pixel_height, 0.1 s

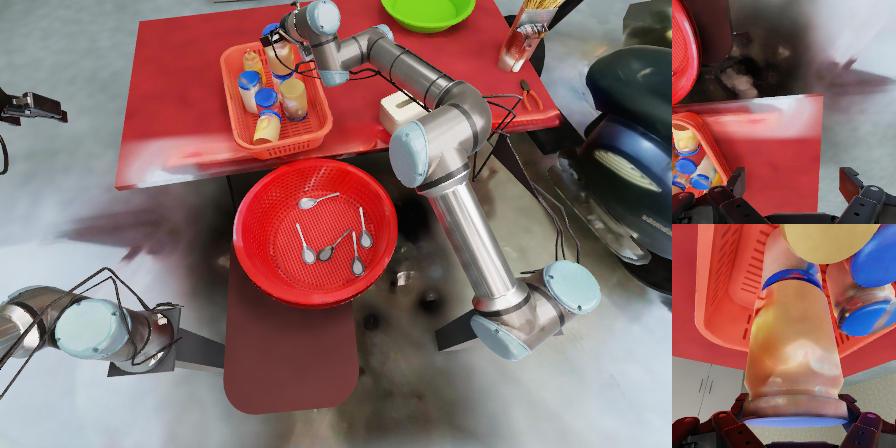R -198 687 985, -55 57 62, -75 -1 -66, 82. L -592 511 484, -3 88 47, -100 1 -8, 88. Camera 928, -1 90 44, 100 1 0

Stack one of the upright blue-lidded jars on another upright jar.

R275036236500500500464
